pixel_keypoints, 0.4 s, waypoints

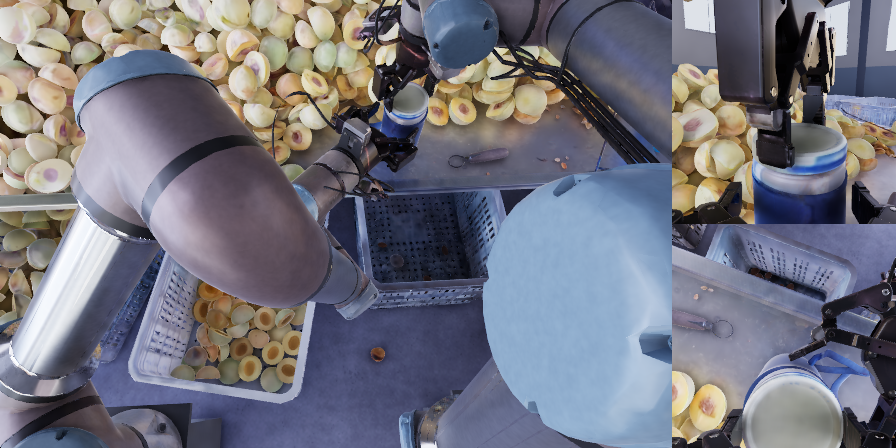R 132 -232 748, 0 39 92, -91 38 -15, 78. L 118 -203 778, 62 -62 49, 77 59 -23, 87. Camera 760, 3 -40 -92

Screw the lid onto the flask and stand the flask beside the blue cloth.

R587215456588288459559304467 L516387463581364461534314467
